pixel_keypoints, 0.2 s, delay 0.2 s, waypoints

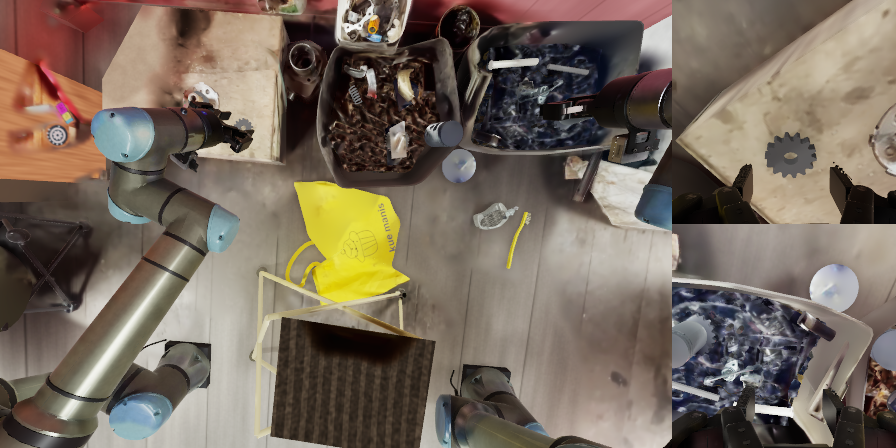R 438 -230 557, -3 -34 94, -98 19 4, 58. L -234 -239 687, 25 -37 89, -77 -63 -4, 64. Camera 862, -2 9 -100

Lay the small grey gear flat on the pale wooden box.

R781320500744319500701332500 L327396308359366340388401340
